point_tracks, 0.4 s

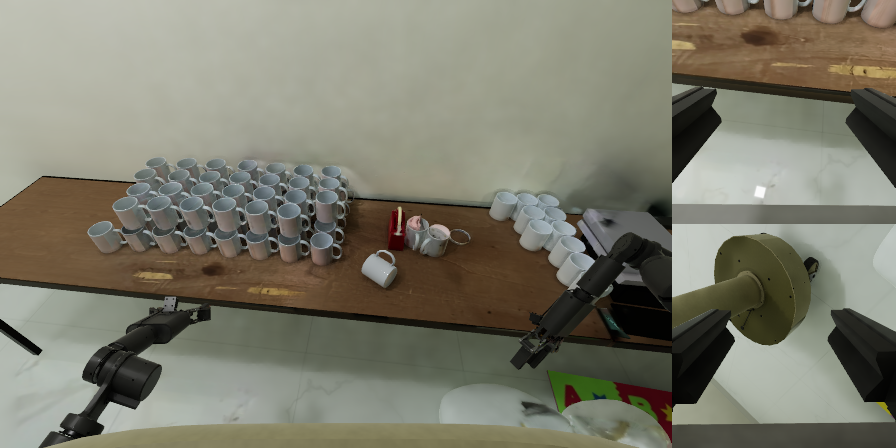R 446 331 759, -45 84 29, 79 23 57, 63. L -399 228 882, 0 -3 100, 100 -1 0, 77. Base. Camera 934, 0 -73 -68
0: (557.0, 325.4, 0.724)
1: (515.9, 363.8, 0.735)
2: (531.6, 363.2, 0.782)
10: (168.5, 321.4, 0.762)
11: (208.8, 306.7, 0.882)
12: (173.6, 307.0, 0.882)
base: (0.000, 0.000, 0.000)

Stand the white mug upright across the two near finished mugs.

0: (557.0, 325.3, 0.724)
1: (515.6, 363.7, 0.735)
2: (531.9, 363.0, 0.783)
10: (168.5, 321.4, 0.762)
11: (208.8, 306.7, 0.882)
12: (173.5, 307.0, 0.882)
base: (0.019, -0.007, 0.035)
